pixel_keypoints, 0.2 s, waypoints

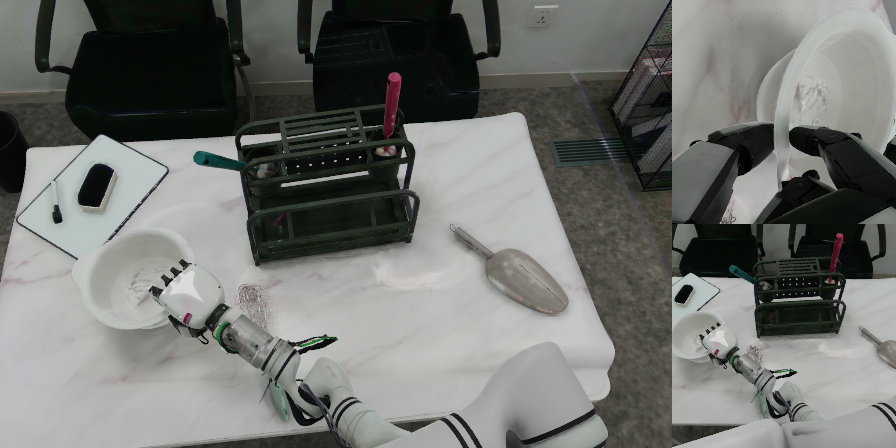R -309 158 1021, -53 16 83, -56 -80 -21, 7, tips 30 76 156, 28 108 163, 8 89 98, -11 88 90, -30 88 85. Camera 1081, 0 -51 -86

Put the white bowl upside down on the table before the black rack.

R353623490337632490330620492
